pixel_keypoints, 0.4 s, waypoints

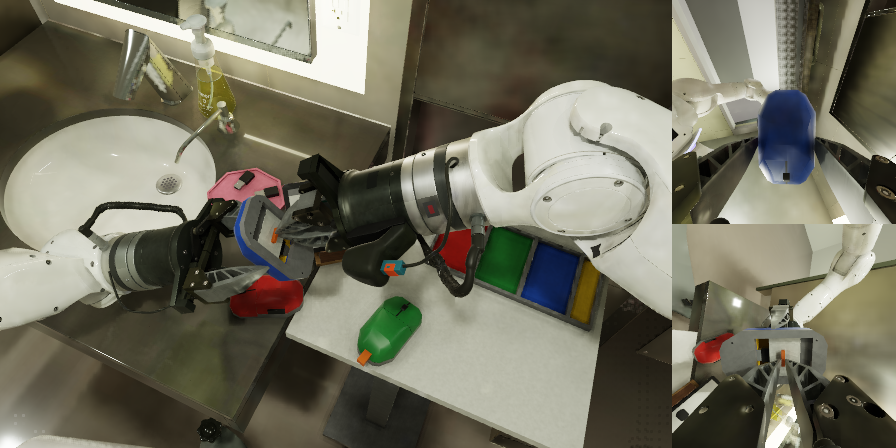R -53 7 522, -83 20 52, -53 -54 -65, 4. L -79 18 540, 89 -14 -43, 14 -82 56, 62. Camera 705, 0 -57 -83

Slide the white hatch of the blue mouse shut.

R554488521461530515450516521 L346544500432502479424549522
